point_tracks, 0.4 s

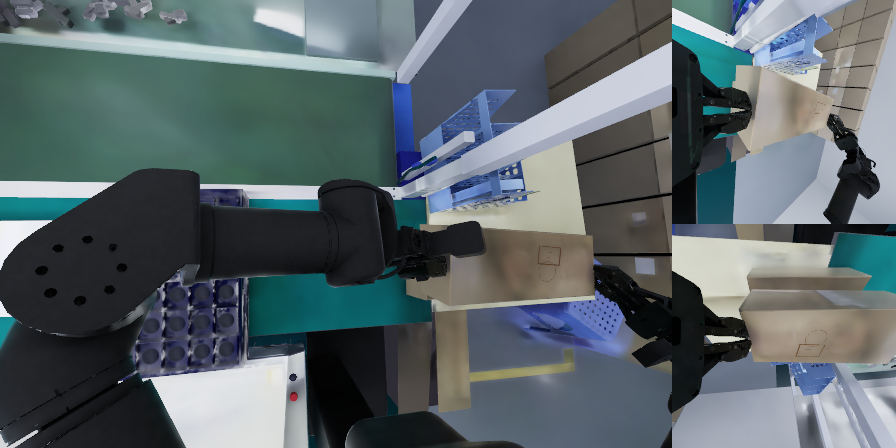R 615 105 714, -34 -64 68, 15 -76 -63, 0. L 229 85 646, 61 20 76, 6 95 -30, 0. Camera 875, 19 -10 -98
0: (646.0, 310.0, 0.631)
1: (590.2, 270.6, 0.720)
2: (596.0, 265.0, 0.707)
10: (419.4, 256.9, 0.554)
11: (442.3, 267.9, 0.643)
12: (440.8, 258.8, 0.649)

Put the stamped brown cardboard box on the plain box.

0: (640.1, 309.7, 0.652)
1: (588.3, 269.5, 0.737)
2: (594.3, 264.4, 0.723)
10: (438.5, 262.4, 0.571)
11: (463.8, 273.1, 0.651)
12: (462.2, 264.1, 0.658)
